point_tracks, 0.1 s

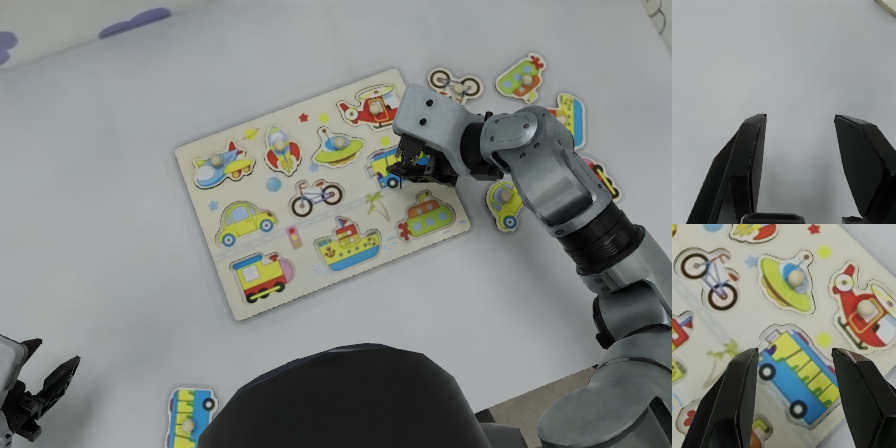R 74 -83 689, -62 -5 78, 35 -91 22, 39. L -287 134 616, 27 -41 87, 91 40 -10, 39. Camera 712, 0 -24 -97
0: (488.2, 146.2, 0.595)
1: (392.8, 174.5, 0.682)
2: (410.0, 128.4, 0.695)
10: (-43.6, 441.9, 0.512)
11: (78.5, 368.7, 0.613)
12: (28.1, 344.4, 0.619)

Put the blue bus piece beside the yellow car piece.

0: (452.2, 182.8, 0.588)
1: (362.1, 224.8, 0.669)
2: (368.2, 173.8, 0.684)
10: (-43.5, 441.7, 0.512)
11: (78.7, 368.7, 0.613)
12: (27.9, 344.2, 0.619)
